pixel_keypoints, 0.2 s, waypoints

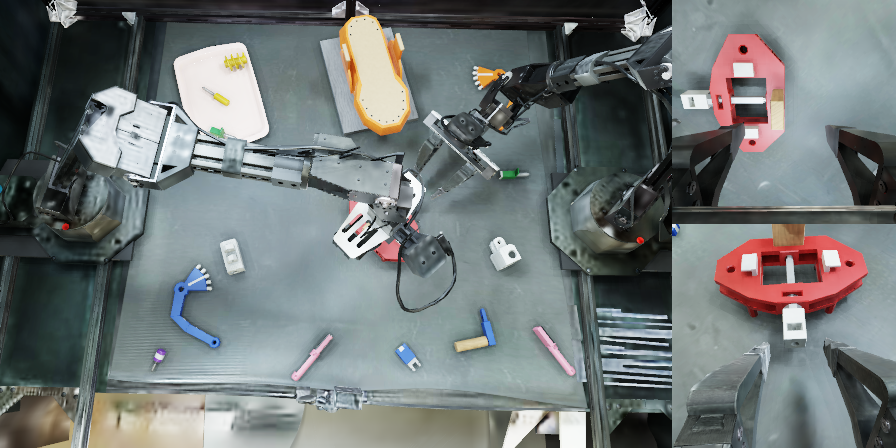R 161 -69 945, -63 71 31, -69 -69 21, 42. L 57 8 852, -2 28 96, -72 66 -21, 69. Camera 937, 1 -28 -96

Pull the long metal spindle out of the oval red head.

R635367500602462500575424501 L540478525514538521552484521
